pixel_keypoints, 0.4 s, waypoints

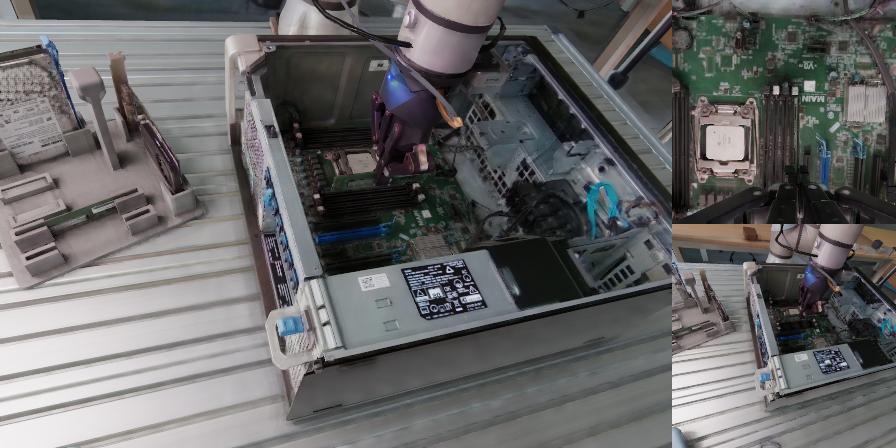R 59 -62 556, -18 57 80, 30 81 -51, 2. Camera 497, 18 -58 -80

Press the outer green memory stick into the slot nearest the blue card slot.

R568348559538444546543459551
